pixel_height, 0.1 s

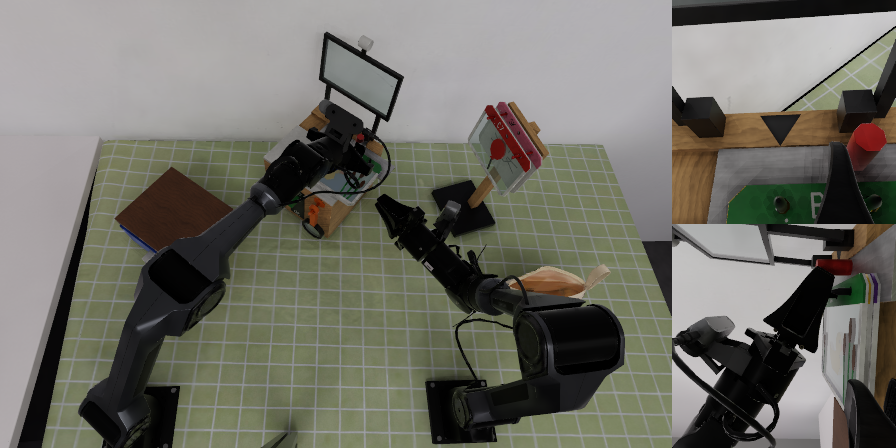R 144 668 375, -63 1 78, 1 100 0, 13. L 90 651 508, 52 49 70, 80 -1 -59, 30. Camera 851, 7 90 44, 100 -7 0

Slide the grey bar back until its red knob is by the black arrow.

R384204184501499500501 L358140195500500500499
